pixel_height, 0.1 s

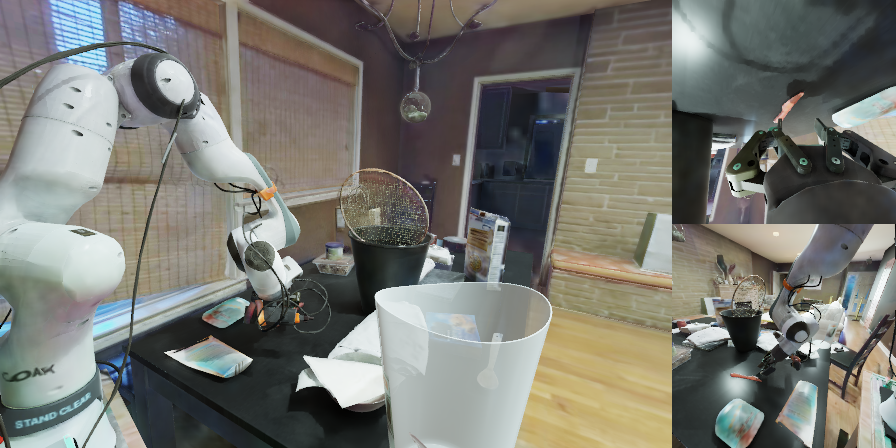R -164 466 940, 0 71 70, -100 -1 1, 60. Camera 530, 0 21 98, 100 -2 0

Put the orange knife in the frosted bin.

R280314035499499500500
